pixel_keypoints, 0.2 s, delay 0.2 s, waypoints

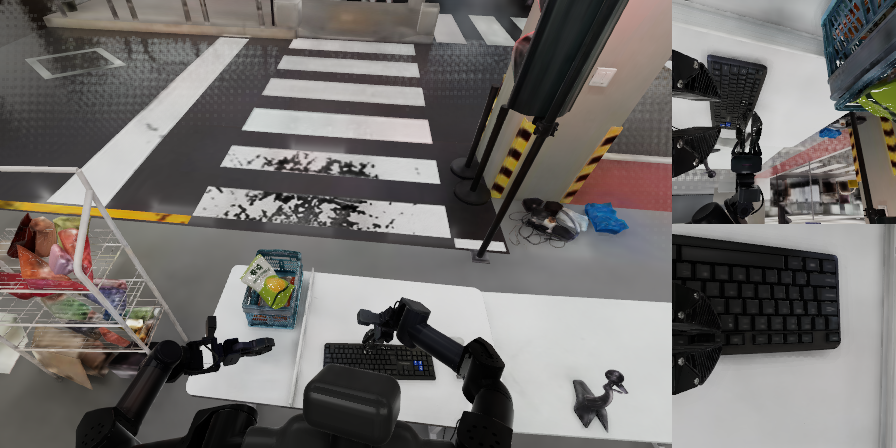R 122 475 1311, -40 63 66, 3 -71 70, 9. L -231 419 1142, 85 3 53, 41 -69 -60, 24. Camera 1332, 2 -69 -72

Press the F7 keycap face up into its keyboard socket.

R541659500532681509531675502 L396688499432678504429683498
